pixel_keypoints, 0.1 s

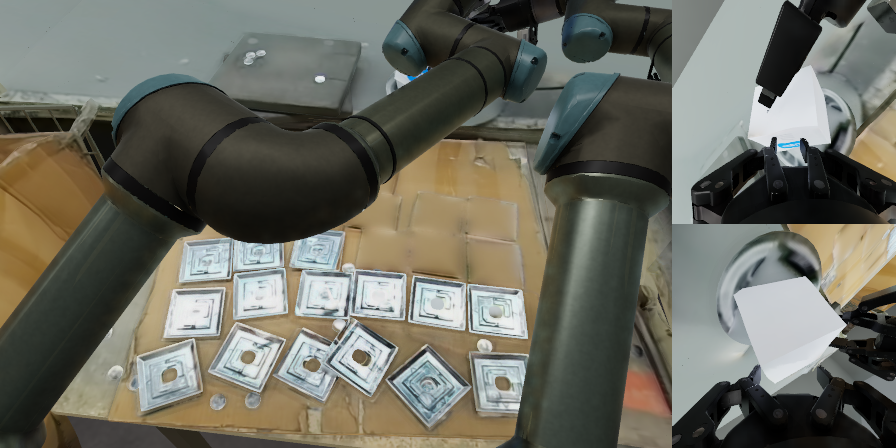R 249 -412 1015, -76 4 64, -64 8 -76, 88. L 186 -341 976, 1 8 100, 55 83 -8, 41. Camera 663, -2 -64 -77

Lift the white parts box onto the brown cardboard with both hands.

R671184499626220499603202499 L602209503599272502581232502
